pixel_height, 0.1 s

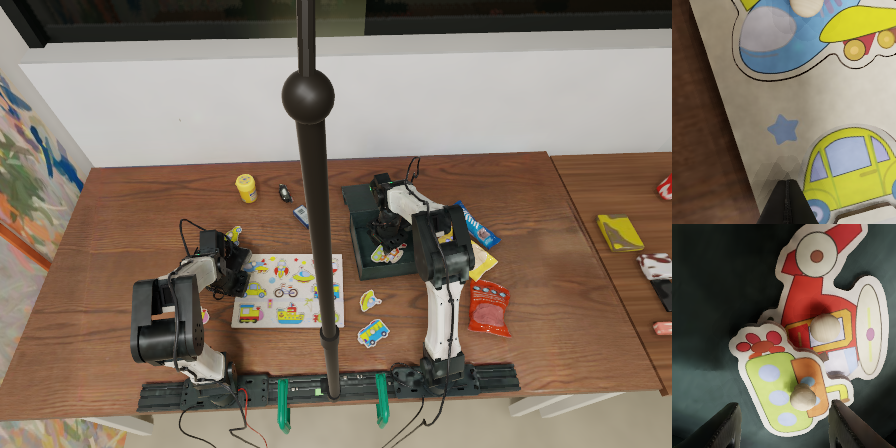R 139 959 577, -2 100 -2, 63 0 -78, 39. L -263 977 460, 15 95 26, 96 -8 -27, 0. Camera 997, 0 82 57, 100 0 0

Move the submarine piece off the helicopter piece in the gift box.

R384250033497501501501 L240291013496500500500
